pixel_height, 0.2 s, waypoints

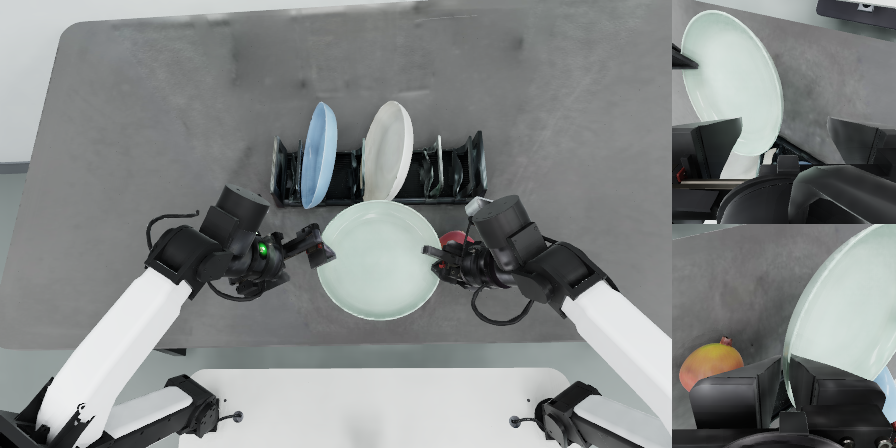R 102 763 217, -51 83 24, -82 -55 16, 5. L -99 738 218, 51 85 13, -83 53 -20, 87. Camera 916, -7 93 36, 100 7 0

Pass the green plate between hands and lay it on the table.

R435266157502501502495 L308267175499500500500
